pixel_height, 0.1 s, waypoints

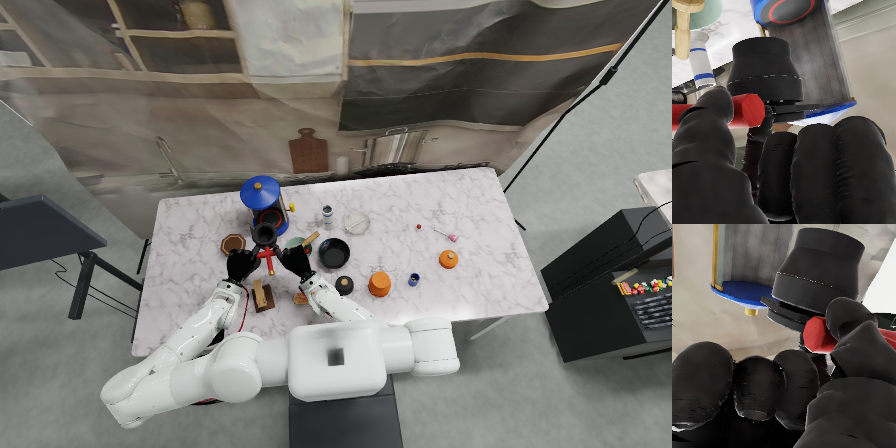R -244 1155 524, -83 40 38, 8 77 -64, 18, tips 7 -146 196, -5 -161 185, -12 -132 120, 20 -127 119, 24 -145 107. L -307 1148 508, 54 69 48, -18 -47 87, 21, tips -11 141 207, -5 165 191, -15 134 118, 3 130 109, 11 131 104. Camera 1367, -2 88 48, 100 3 0

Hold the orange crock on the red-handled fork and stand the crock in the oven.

R277252212499500500516t500500500 L259255219500500500479t500500500i500500500
